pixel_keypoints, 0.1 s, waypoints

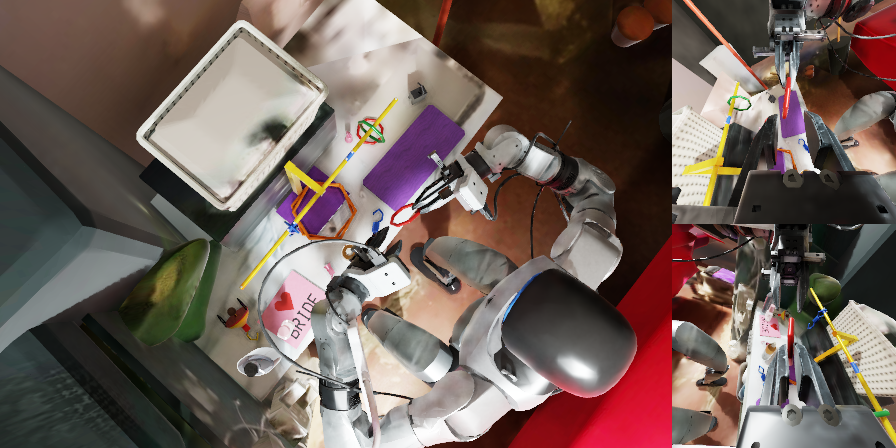R 140 -27 931, -77 58 24, -63 -70 -34, 6. L 91 24 916, 55 -68 48, 61 72 33, 25. Camera 1170, 0 -14 -99

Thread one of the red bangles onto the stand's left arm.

R642409500586479500579466502 L515601496560532496546507497
